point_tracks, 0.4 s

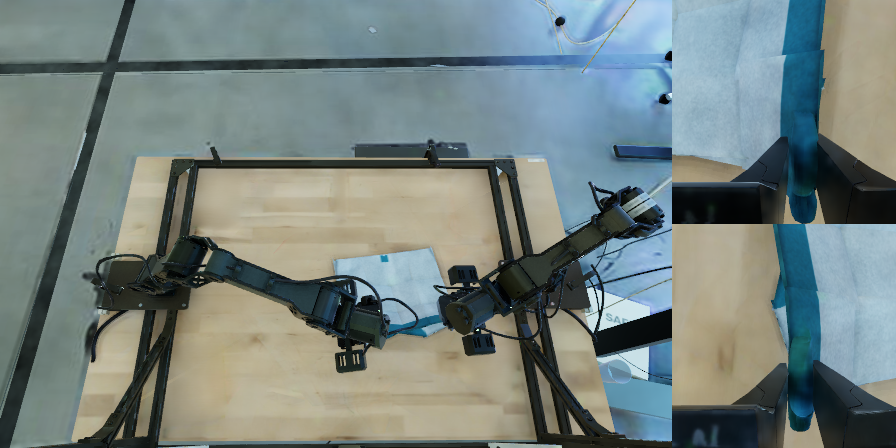R 268 210 937, -24 42 87, -9 -91 41, 12. L 42 236 928, 30 35 89, 11 91 -40, 12. Camera 1049, 1 -41 -91
0: (484.0, 303.3, 0.832)
1: (456.1, 323.8, 0.930)
2: (453.1, 309.8, 0.943)
10: (339.2, 321.6, 0.821)
11: (355.6, 336.5, 0.922)
12: (353.8, 322.2, 0.934)

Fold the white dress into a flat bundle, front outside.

0: (481.7, 310.3, 0.850)
1: (454.0, 327.4, 0.951)
2: (452.1, 318.7, 0.959)
10: (339.5, 329.5, 0.839)
11: (355.2, 340.5, 0.942)
12: (354.0, 331.6, 0.950)
